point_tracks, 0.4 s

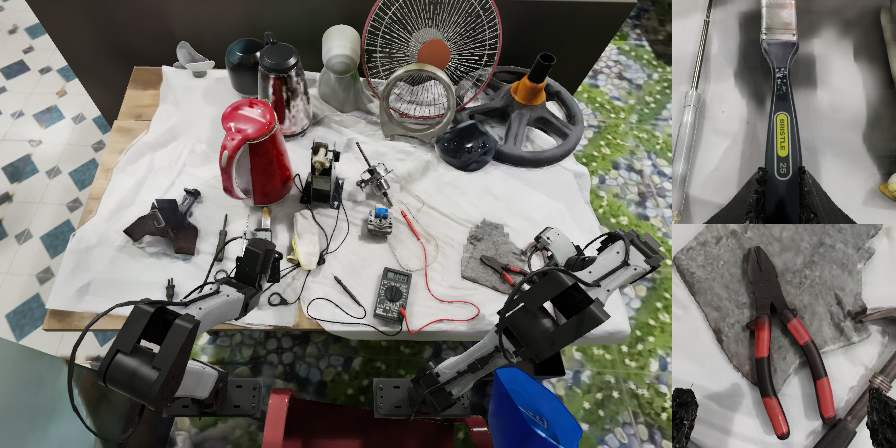R 472 107 931, -26 11 96, 80 -54 28, 84. L -183 85 1026, -1 -26 96, 100 0 2, 17. Camera 968, 2 -49 -87
0: (584.4, 270.4, 0.816)
1: (525.0, 283.2, 0.916)
2: (554.5, 257.6, 0.946)
10: (255.7, 275.7, 0.910)
11: (271.4, 257.4, 1.026)
12: (256.8, 257.4, 1.025)

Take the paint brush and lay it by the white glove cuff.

0: (599.8, 275.8, 0.819)
1: (537.2, 287.3, 0.916)
2: (563.3, 258.8, 0.948)
10: (256.3, 277.4, 0.918)
11: (268.5, 259.5, 1.034)
12: (260.7, 259.4, 1.034)
